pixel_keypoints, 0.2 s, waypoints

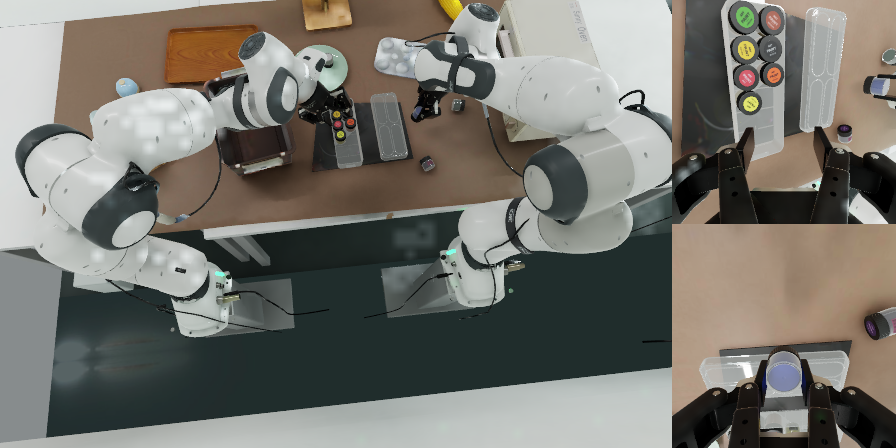R 243 -325 1132, -18 33 93, 10 94 -32, 33. L 7 -291 1071, 51 20 84, 85 -27 -46, 57. Camera 1086, -1 -28 -96

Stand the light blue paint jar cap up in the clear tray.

R605284465577322457579330466 L457317487502326467480349486
